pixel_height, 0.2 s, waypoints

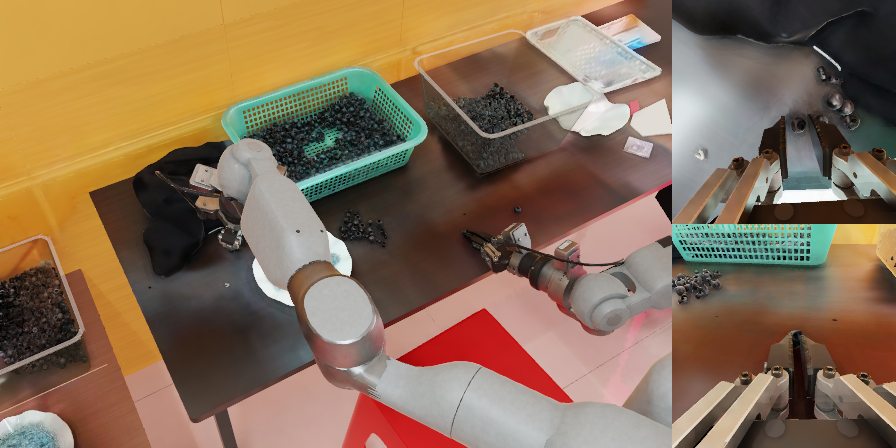R 271 1019 863, -61 29 74, 77 0 64, 10. L -202 1009 827, -19 95 25, 29 -19 94, 18. Camera 1031, 0 75 66, 100 0 0

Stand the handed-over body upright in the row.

R469236009500499500493 L236246018501500499499
